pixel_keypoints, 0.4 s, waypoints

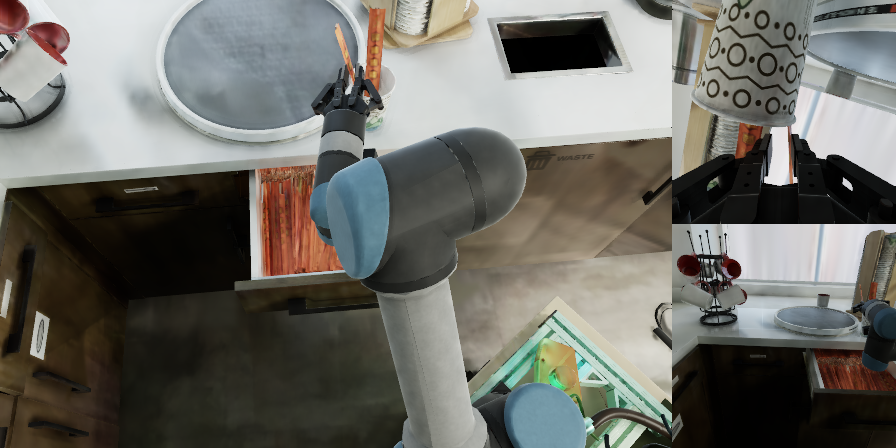R 28 -275 995, 12 -89 44, -96 2 29, 18. Camera 918, 0 -45 -90

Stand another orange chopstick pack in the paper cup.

R508359497526278496503282498
